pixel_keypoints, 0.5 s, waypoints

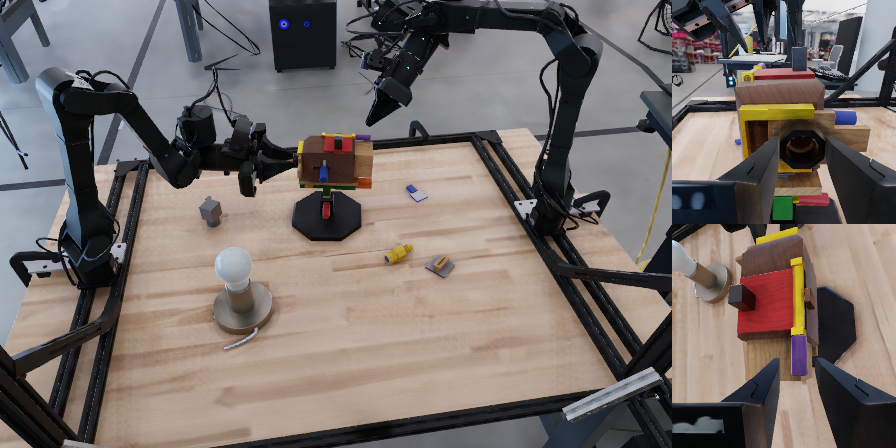R 71 -210 948, -55 78 29, 1 -34 94, 22. L -93 -130 955, 100 4 -1, -3 68 -74, 28. Camera 726, 0 -73 -69

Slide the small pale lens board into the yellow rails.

R570268499536348497534343503 L398398507455410510456393505
